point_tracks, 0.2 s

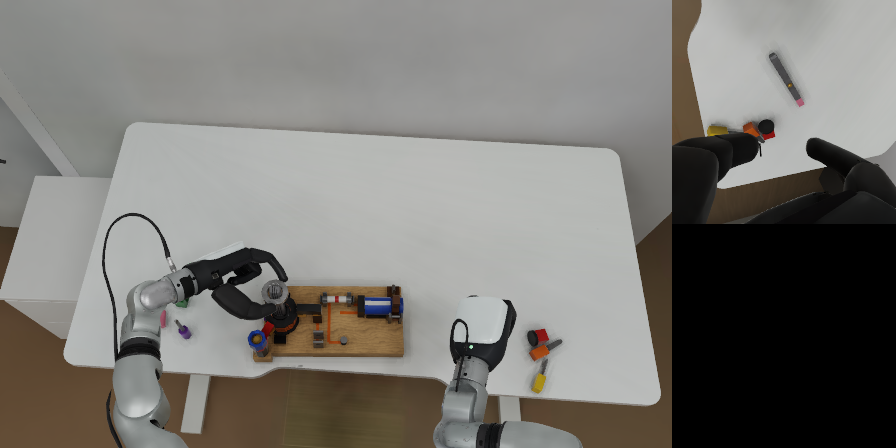R 262 184 1053, 40 12 91, -9 -98 17, 36, tips -10 85 193, -12 139 196, -17 98 120, -37 101 116, -58 103 121. L -108 122 1069, 83 45 31, 28 -84 46, 47, tips -6 72 201, -4 135 206, 5 92 124, 26 97 121, 46 101 126. Camera 1193, 0 -45 -89
0: (470.0, 330.1, 0.944)
1: (484.9, 343.1, 1.048)
2: (480.8, 311.3, 1.058)
3: (-0.010, 0.085, 0.193)
4: (-0.012, 0.139, 0.196)
5: (-0.017, 0.098, 0.120)
6: (-0.037, 0.101, 0.116)
7: (-0.058, 0.103, 0.121)
10: (216.6, 262.9, 1.032)
11: (282.2, 275.1, 1.085)
12: (269.9, 308.5, 1.054)
13: (-0.006, 0.072, 0.201)
14: (-0.004, 0.135, 0.206)
15: (0.005, 0.092, 0.124)
16: (0.026, 0.097, 0.121)
17: (0.046, 0.101, 0.126)

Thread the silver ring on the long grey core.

0: (470.1, 330.0, 0.944)
1: (485.1, 344.3, 1.048)
2: (480.8, 310.1, 1.058)
3: (-0.011, 0.086, 0.193)
4: (-0.012, 0.138, 0.196)
10: (216.6, 262.9, 1.032)
11: (283.7, 271.1, 1.089)
12: (268.3, 312.8, 1.050)
13: (-0.006, 0.069, 0.202)
14: (-0.004, 0.138, 0.207)
